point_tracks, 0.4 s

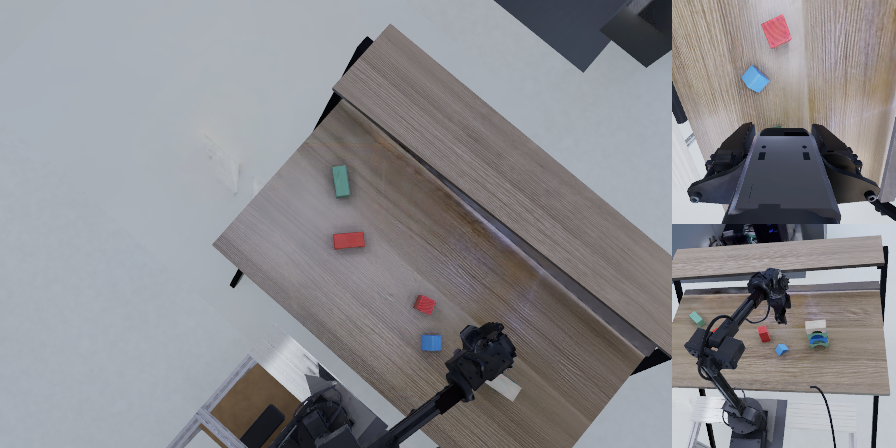R 240 207 1015, 3 10 99, 73 -68 5, 55. Camera 1184, 0 -11 -99
0: (490.6, 351.3, 0.896)
1: (458.6, 358.1, 1.013)
2: (489.7, 328.3, 1.017)

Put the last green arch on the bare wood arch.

0: (440.2, 283.0, 0.935)
1: (410.7, 293.4, 1.053)
2: (446.8, 272.7, 1.056)
